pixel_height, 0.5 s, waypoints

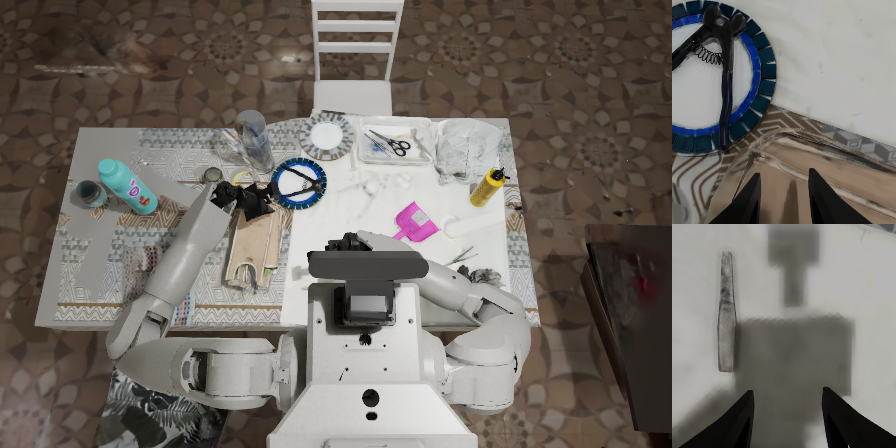R -2 1337 348, -34 94 -3, -19 -4 98, 41. L -198 1286 520, 52 84 17, 27 2 -96, 30. Camera 1409, 1 94 34, 100 -1 0

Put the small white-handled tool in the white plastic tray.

R324283061499495503502 L270207122500500500501
